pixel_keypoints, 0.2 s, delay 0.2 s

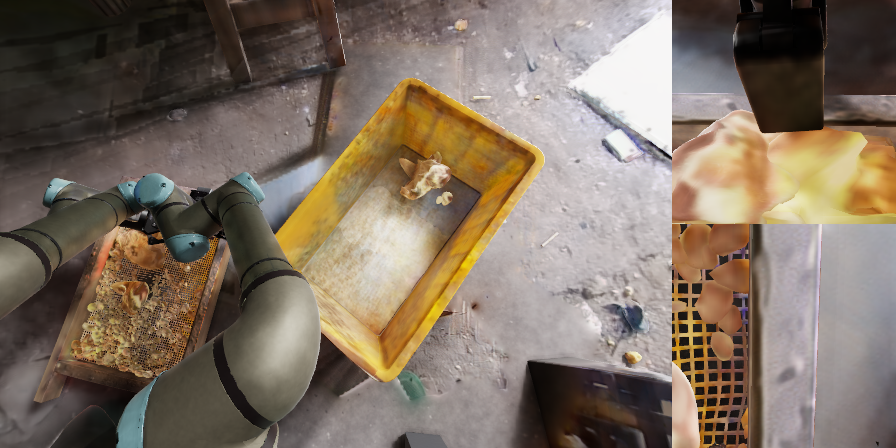R -341 41 937, 13 36 92, 97 16 -20, 60. L -448 19 941, 74 30 60, -21 95 -23, 31. Camera 967, -6 -26 -96

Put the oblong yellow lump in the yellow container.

R365498490374516491398523491 L307490492350518494354498492
